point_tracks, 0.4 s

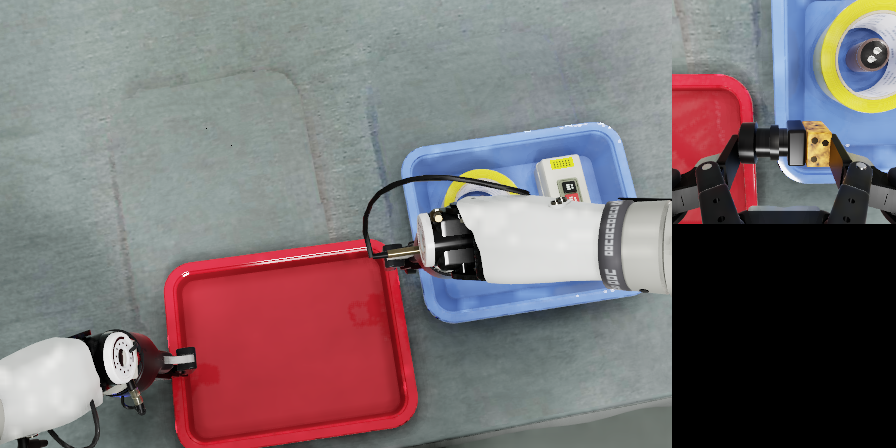R 124 43 1082, -2 14 99, 99 -13 4, 71. L -215 195 1119, 26 22 94, 96 -19 -23, 17. Camera 1159, 0 -26 -96
0: (446.5, 246.7, 0.964)
1: (397.4, 261.9, 1.080)
2: (466.7, 252.8, 1.084)
10: (130.8, 364.1, 1.006)
11: (188.0, 367.9, 1.115)
12: (162.4, 372.1, 1.123)

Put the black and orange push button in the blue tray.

0: (522.9, 243.6, 0.964)
1: (481.8, 256.4, 1.082)
2: (519.4, 250.8, 1.084)
10: (70.8, 385.8, 1.000)
11: (126.6, 381.3, 1.113)
12: (113.7, 386.9, 1.116)
